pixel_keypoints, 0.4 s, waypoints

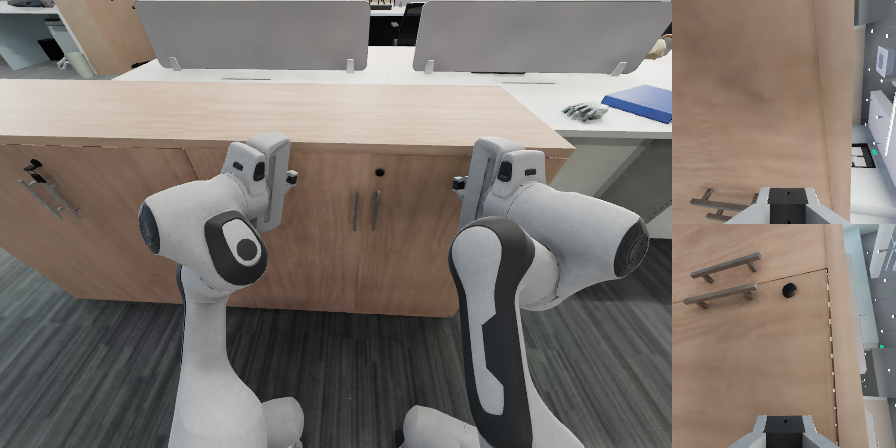R 261 -83 536, -28 -40 87, -3 -91 -42, 0. L -96 -98 547, 53 -37 76, 22 -81 -54, 0. Camera 1168, 0 -70 -71

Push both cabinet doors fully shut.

R681494469627469475629456475 L405483470452450477451463477
